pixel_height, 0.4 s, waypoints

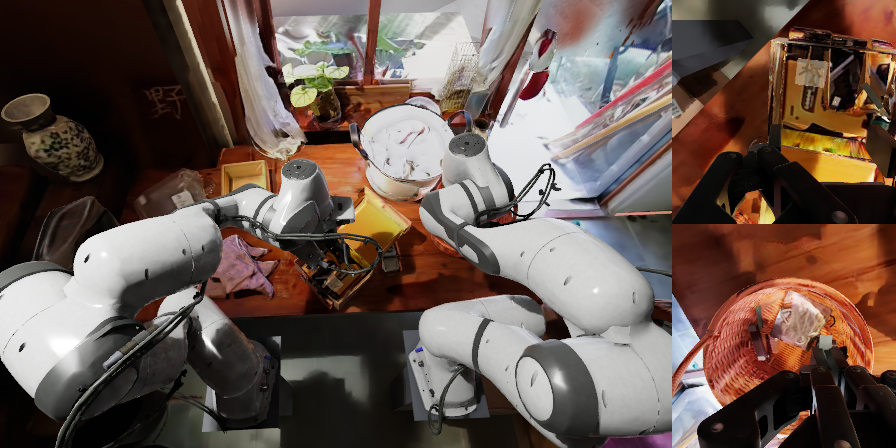R 335 872 526, 23 97 10, -94 19 29, 8. L -15 893 422, 17 98 -7, -75 17 64, 70. Camera 1105, 0 87 50, 100 0 0

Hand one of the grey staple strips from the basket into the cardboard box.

R420207281469536547492 L326239246481483444500
